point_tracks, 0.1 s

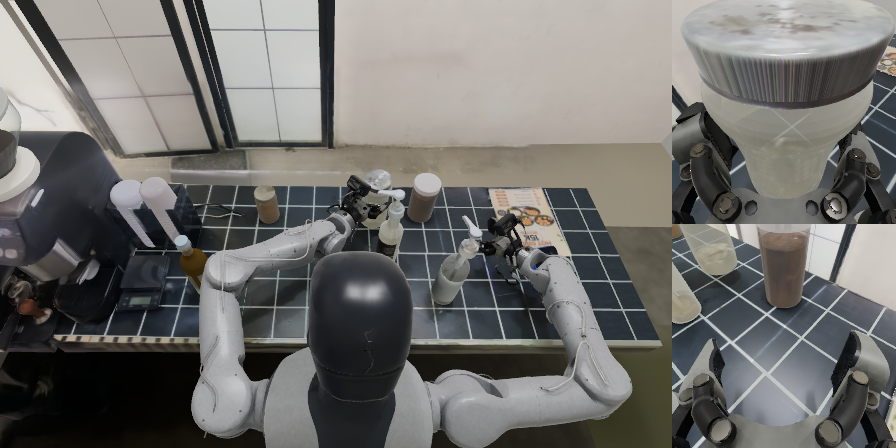R 442 21 1187, -63 -48 61, 77 -52 37, 104. L 132 -97 1226, 66 -57 49, 75 55 -37, 97. Camera 1117, 1 -57 -82
0: (511.6, 250.9, 1.113)
1: (464.1, 241.5, 1.164)
2: (489.0, 220.6, 1.210)
10: (353.3, 214.9, 1.168)
11: (391.4, 203.8, 1.205)
12: (362.8, 184.8, 1.248)

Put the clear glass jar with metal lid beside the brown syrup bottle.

0: (511.6, 250.9, 1.113)
1: (464.0, 241.5, 1.164)
2: (489.1, 220.6, 1.210)
10: (361.1, 211.1, 1.187)
11: (396.9, 199.3, 1.226)
12: (371.0, 182.5, 1.265)
